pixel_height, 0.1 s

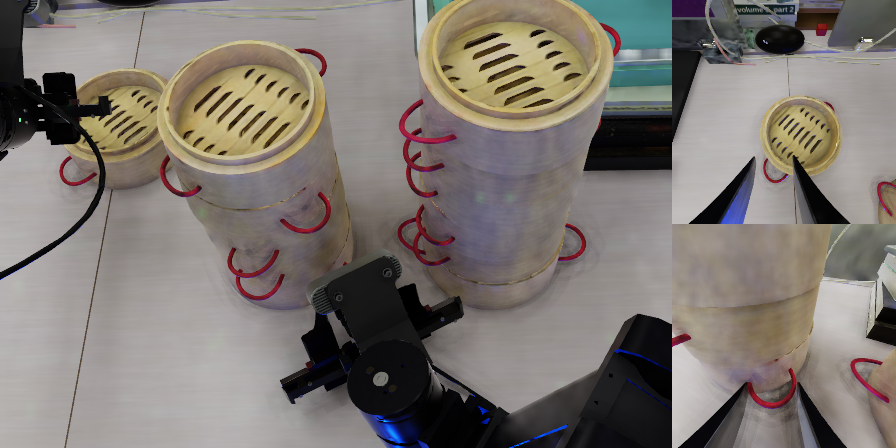R -60 702 338, -40 29 87, 91 -1 42, 41. L -336 605 503, 1 73 68, 100 0 -1, 36. Camera 725, -8 86 51, 100 9 0

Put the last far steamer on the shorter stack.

R342294024500500500490 L047106111503501499501
